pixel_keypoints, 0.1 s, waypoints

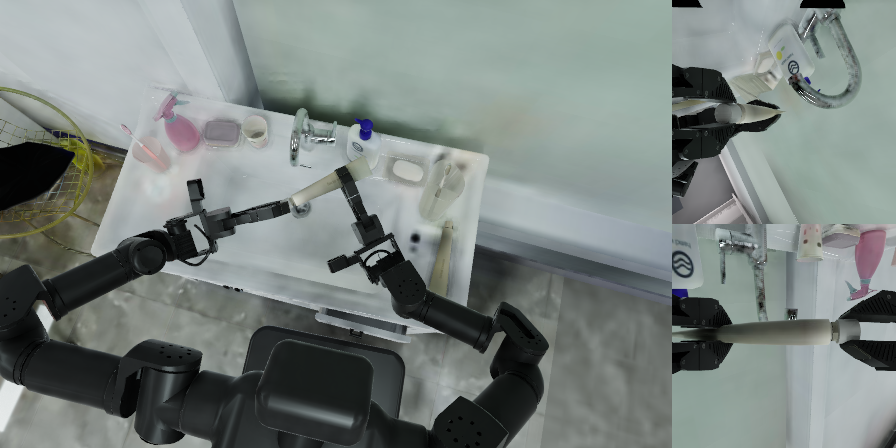R 14 -120 1010, -42 -91 -4, 12 -1 -99, 12. L -123 -40 997, 96 -25 14, 19 19 -96, 26. Camera 1158, 0 -26 -97

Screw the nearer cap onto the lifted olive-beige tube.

R526494500504426494506424505 L397495492450477513447472485
